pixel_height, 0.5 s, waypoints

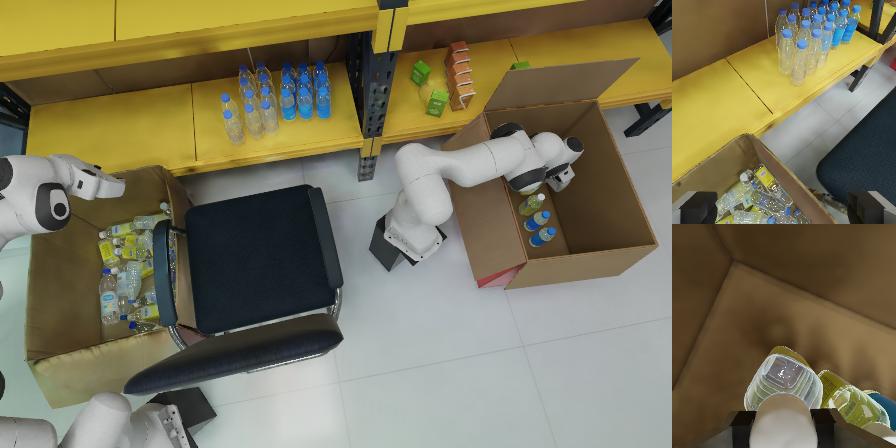R 896 1529 777, 3 100 3, 54 1 -84, 30. L -644 979 503, 24 87 44, 88 0 -47, 73. Camera 1734, 0 94 34, 100 0 0

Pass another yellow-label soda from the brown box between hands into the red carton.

R536181169498498502470 L108175755500500500501
